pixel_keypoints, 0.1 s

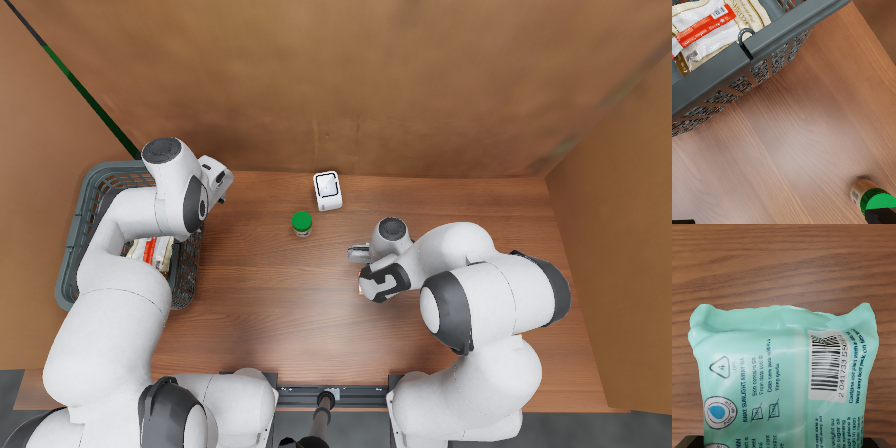R 137 121 1152, -1 39 92, 100 3 0, 56. L -321 -27 908, -2 38 92, 51 -79 34, 77. Camera 1179, 2 -38 -92

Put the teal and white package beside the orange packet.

R562563494551578495561579495 L358451500387460501361509499
